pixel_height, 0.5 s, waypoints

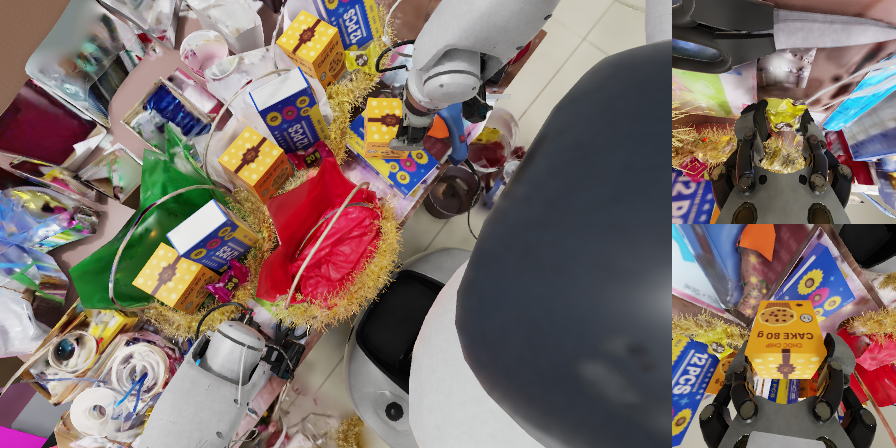R 123 851 316, -12 99 0, 0 0 -100, 89. L -195 957 -74, -16 98 7, -42 0 -91, 42. Camera 975, 0 99 15, 100 0 0

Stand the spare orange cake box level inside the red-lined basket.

R409126146499504497493 L234339041500499499494
